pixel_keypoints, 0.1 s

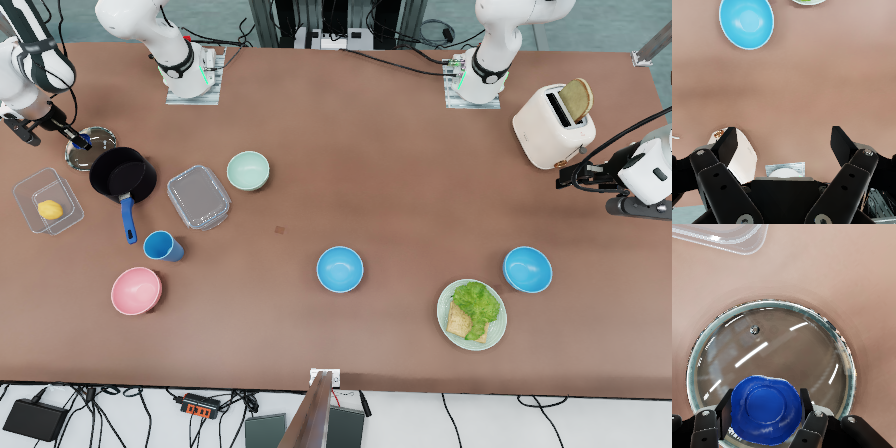R -850 -274 1134, 3 33 94, -77 -60 23, 57. L 498 -77 696, -6 15 99, -99 -9 -4, 89. Camera 1036, 0 -32 -95

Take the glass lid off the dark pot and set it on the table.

R220344499252382504245373495
